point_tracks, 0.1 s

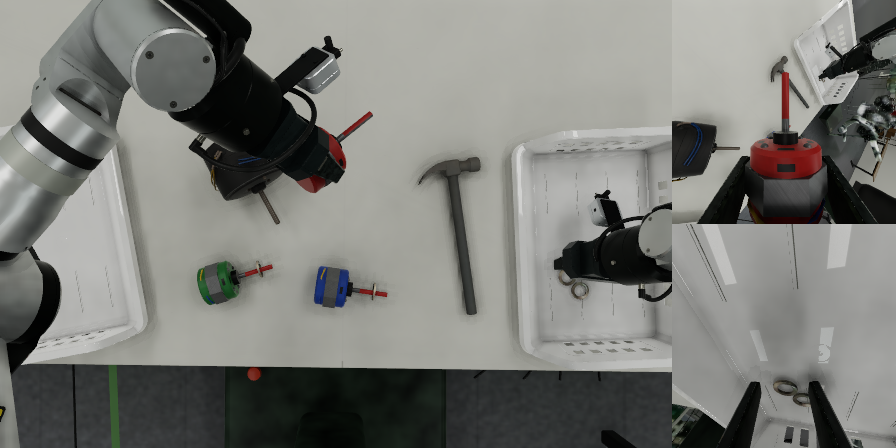R 428 77 862, -18 20 96, 98 11 16, 49. L -32 -80 595, 52 28 81, 64 49 -59, 70. Camera 896, -1 -1 -100
0: (627.3, 258.7, 0.747)
1: (558.5, 265.5, 0.857)
2: (593.4, 269.2, 0.868)
10: (243.9, 113.6, 0.499)
11: (333.2, 174.5, 0.569)
12: (288.5, 144.1, 0.622)

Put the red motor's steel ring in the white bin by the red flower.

0: (626.5, 257.3, 0.747)
1: (557.7, 264.3, 0.857)
2: (593.0, 268.2, 0.868)
10: (243.8, 113.5, 0.499)
11: (329.2, 171.8, 0.573)
12: (291.9, 146.4, 0.617)
